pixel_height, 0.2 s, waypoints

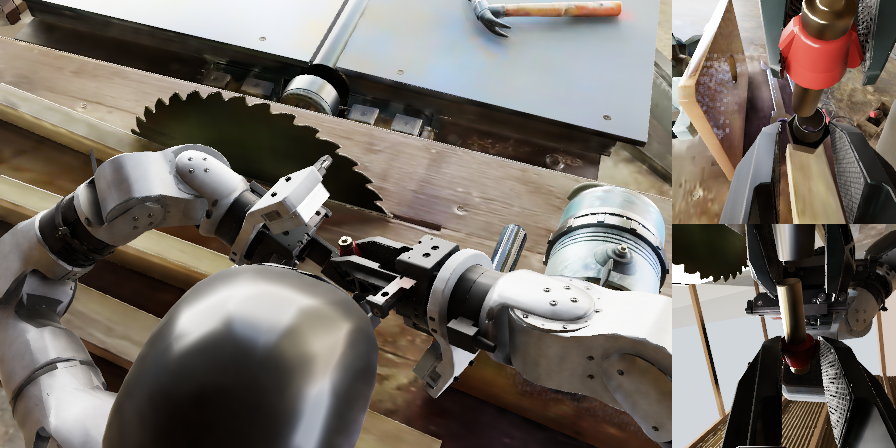R 14 427 287, -72 39 58, -67 -17 -72, 19. L 18 478 275, 81 28 -51, -50 -13 -86, 25. Camera 672, 0 80 60, 100 0 0

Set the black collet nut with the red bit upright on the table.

R352262241498500504481 L357303194500500500475
